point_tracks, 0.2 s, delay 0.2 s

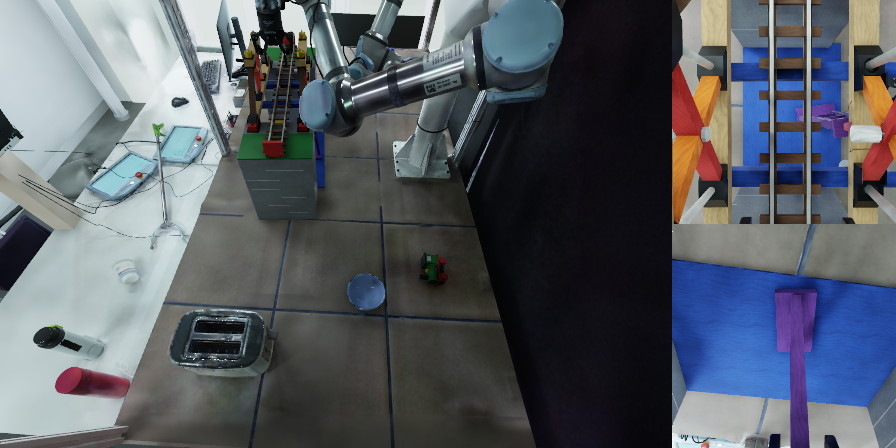R -81 -469 1300, -64 52 57, 16 81 -56, 32. L -212 -575 1028, -1 57 82, 100 -2 2, 62. Camera 1019, 1 -57 -82
0: (335.0, 100.0, 1.232)
1: (317.4, 116.8, 1.315)
2: (318.8, 123.8, 1.286)
10: (270.8, 24.8, 0.929)
11: (288.2, 63.0, 1.028)
12: (265.2, 63.1, 1.027)

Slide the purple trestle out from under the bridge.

0: (333.0, 101.9, 1.239)
1: (315.5, 118.5, 1.322)
2: (317.0, 125.5, 1.292)
10: (270.7, 24.8, 0.929)
11: (288.2, 63.0, 1.028)
12: (265.1, 63.1, 1.026)
